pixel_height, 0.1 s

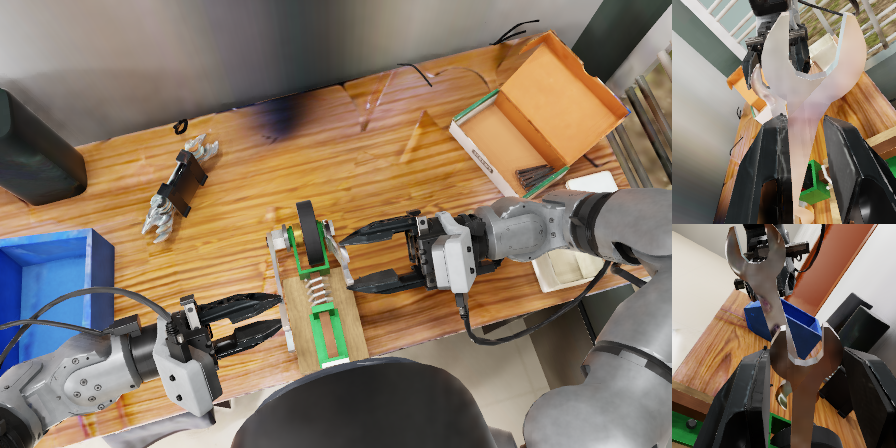R 18 535 135, -98 -1 -22, -19 -49 85, 39. L -61 534 86, 94 11 33, 19 63 -75, 20. Camera 698, 0 95 31, 100 0 0

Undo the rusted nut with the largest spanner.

R353257160498503498461 L272300178491500494480
